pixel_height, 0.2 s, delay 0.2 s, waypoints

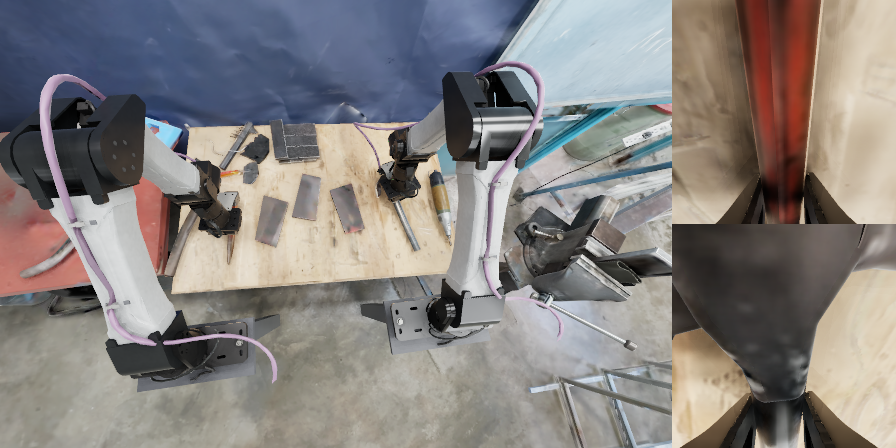R 235 728 313, 13 99 -12, 93 -8 35, 23. L -266 738 201, 4 99 -10, 100 -4 1, 19. Camera 754, 6 95 30, 100 -6 0

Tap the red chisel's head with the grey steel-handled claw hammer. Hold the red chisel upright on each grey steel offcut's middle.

R402198024506500482477 L229233016496499503481
